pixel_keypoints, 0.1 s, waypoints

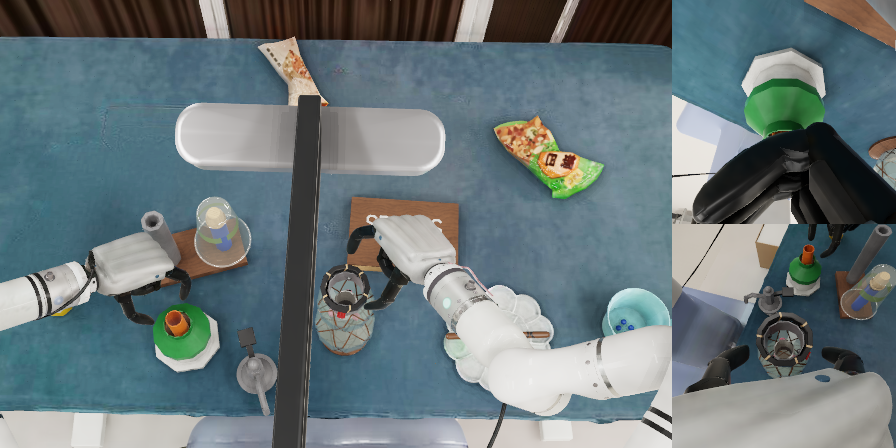R 35 73 1046, -61 48 62, -28 -87 40, 75, tips -1 85 134, -11 150 147, -18 70 92, -34 75 80, -51 77 69. L -252 123 1144, 32 71 63, 77 -58 27, 50, tips 0 91 126, 16 135 147, 20 69 88, 37 74 78, 53 77 69. Camera 1209, 0 -42 -91

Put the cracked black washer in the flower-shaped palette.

R585519497536633497514531499t500500500i500500500 L292540501352601502309648500t500501499i500500500
